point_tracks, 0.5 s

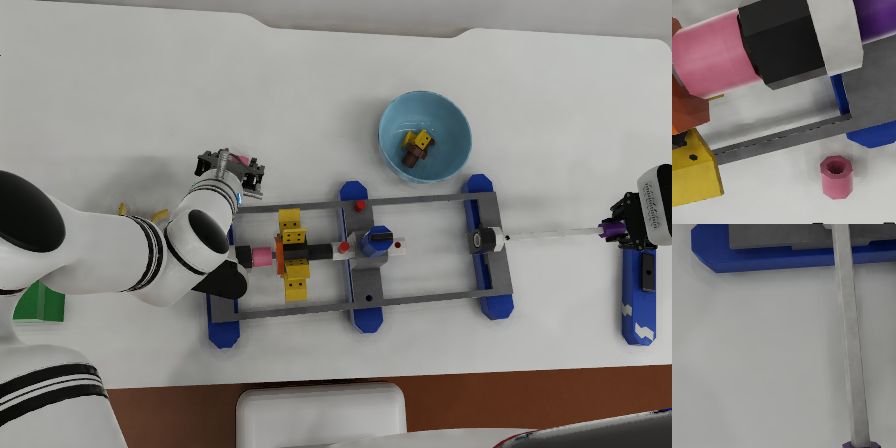R 437 8 923, -25 24 94, -11 -97 22, 22. L -142 -88 838, -1 -36 93, -96 -25 -11, 40. Camera 892, 17 -23 -96
0: (675.0, 209.2, 0.810)
1: (617.6, 242.1, 0.918)
2: (612.0, 216.2, 0.927)
10: (221.5, 187.9, 0.726)
11: (215.2, 156.9, 0.834)
12: (256.6, 168.0, 0.841)

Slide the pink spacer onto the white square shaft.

0: (664.2, 210.3, 0.806)
1: (606.1, 236.3, 0.917)
2: (603.5, 223.9, 0.921)
10: (221.3, 187.7, 0.726)
11: (214.9, 156.8, 0.834)
12: (256.5, 168.0, 0.841)
